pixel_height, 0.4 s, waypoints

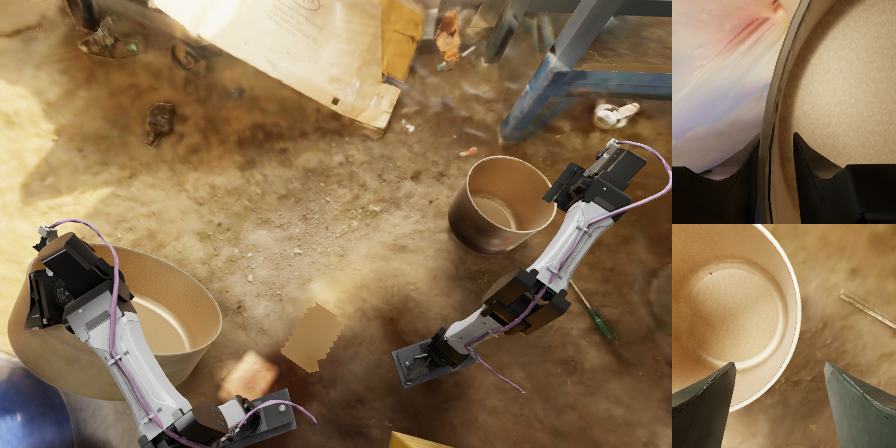R 566 785 406, 39 77 50, 78 1 -62, 66. L -559 678 106, -93 36 -10, 29 87 40, 24. Camera 1114, 0 91 41, 100 0 0

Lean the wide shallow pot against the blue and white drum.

R563204329500500500500 L043311450501502499521
